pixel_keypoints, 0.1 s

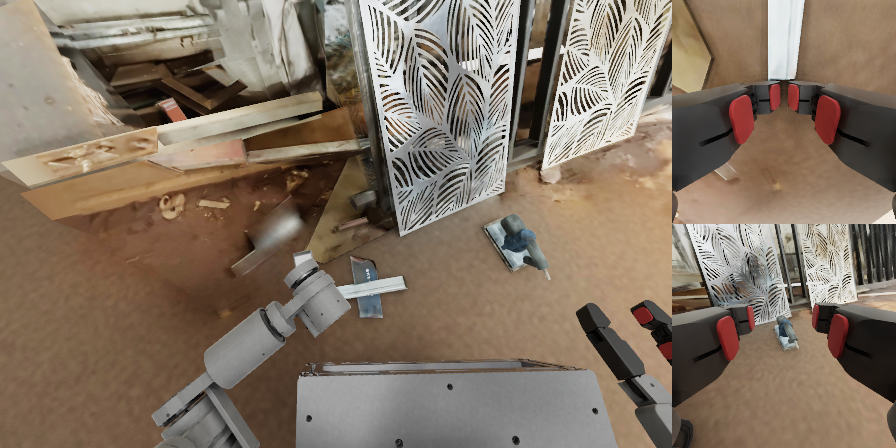R 620 193 605, -4 -74 67, 100 -3 3, 106. L -69 245 896, -2 36 93, 18 92 -35, 19. Camera 941, 2 -35 -94

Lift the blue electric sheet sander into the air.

R824719500 L481604501483617503482603499
